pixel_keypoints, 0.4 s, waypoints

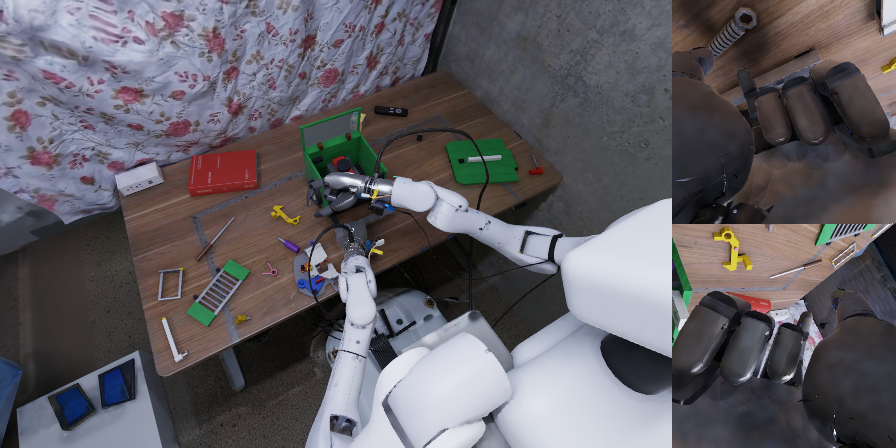R -59 -41 885, -62 65 43, 47 75 -46, 27, tips -63 -143 231, -62 -180 230, -25 -142 141, -5 -144 132, 11 -151 128. L 98 58 1039, 23 37 90, -54 -72 43, 25, tips -69 146 215, -70 182 219, -35 149 126, -22 154 116, -3 163 109. Camera 963, 0 -51 -86

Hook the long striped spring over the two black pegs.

R506430500473466502483489498t500499500i500501500l500500500 L526514529527524528537542524t500500500i500500500
